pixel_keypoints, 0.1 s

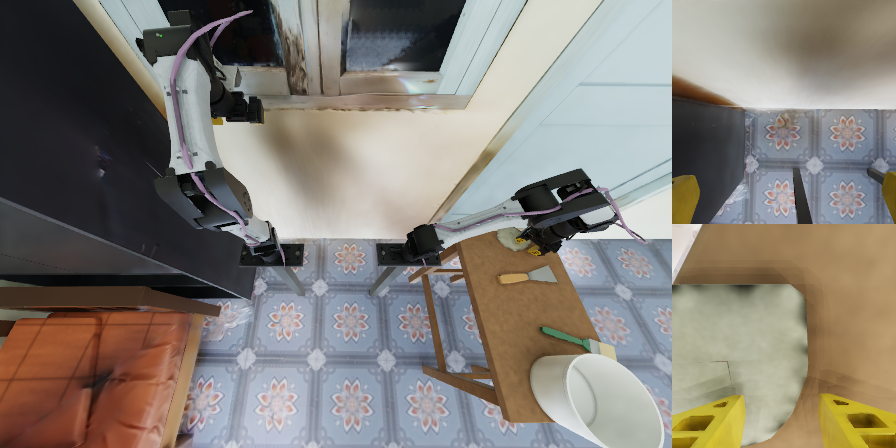R 704 80 810, -3 46 89, 64 69 -34, 37. L -262 -279 586, -2 -2 100, 100 -2 2, 94. Camera 770, 1 -45 -89

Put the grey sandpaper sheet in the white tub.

R714514518680527514691540519
